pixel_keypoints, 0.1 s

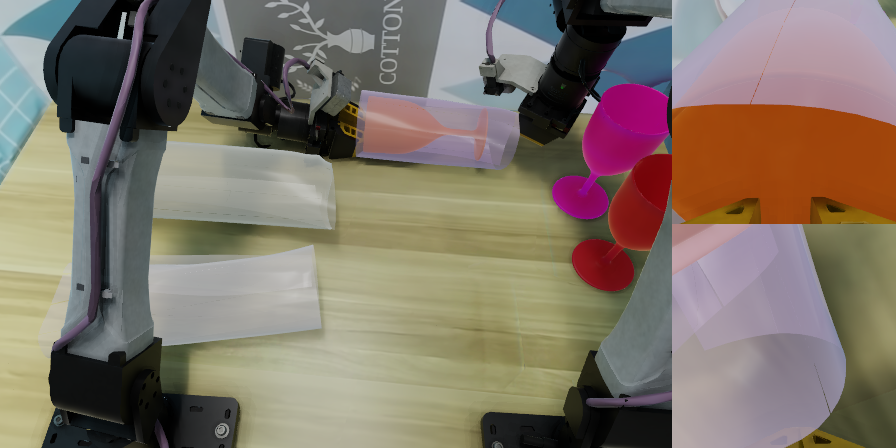R 284 -129 671, 2 44 90, 58 -74 35, 0. L 45 -139 721, 98 14 14, -5 86 -51, 19. Camera 551, -3 -55 -84

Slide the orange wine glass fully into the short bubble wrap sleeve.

R733272499693370501700356501 L462341484539377490540350487
